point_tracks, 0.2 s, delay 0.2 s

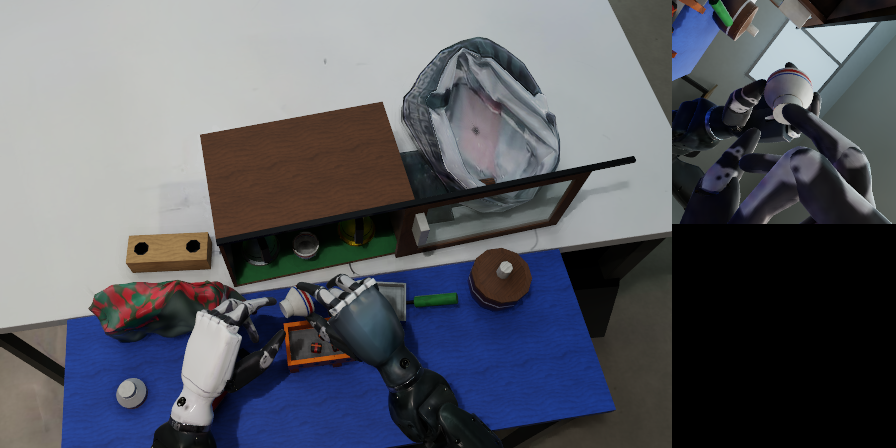R -44 104 849, -99 -2 17, -9 -75 -65, 43, tips -75 83 153, -81 143 162, -83 101 130, -110 121 131, -97 103 84. L -80 127 827, 96 -27 8, -22 -89 -39, 40, tips 66 92 155, 70 152 161, 74 111 130, 101 133 132, 88 112 84. Camera 957, 0 -46 -89
0: (391.9, 304.2, 0.829)
1: (306.7, 315.5, 0.869)
2: (300.9, 284.4, 0.829)
3: (-0.075, 0.083, 0.153)
4: (-0.081, 0.143, 0.162)
5: (-0.083, 0.101, 0.130)
6: (-0.110, 0.121, 0.131)
7: (-0.097, 0.103, 0.084)
10: (187.5, 345.4, 0.818)
11: (270.0, 300.4, 0.815)
12: (281.7, 338.3, 0.839)
13: (0.066, 0.092, 0.155)
14: (0.070, 0.152, 0.161)
15: (0.074, 0.111, 0.130)
16: (0.101, 0.133, 0.132)
17: (0.088, 0.112, 0.084)

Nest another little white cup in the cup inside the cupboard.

0: (395.1, 325.8, 0.808)
1: (313.1, 334.7, 0.861)
2: (303.2, 316.6, 0.828)
3: (-0.075, 0.082, 0.153)
10: (153.6, 360.7, 0.818)
11: (239.0, 317.1, 0.834)
12: (248.0, 356.3, 0.849)
13: (0.066, 0.093, 0.155)
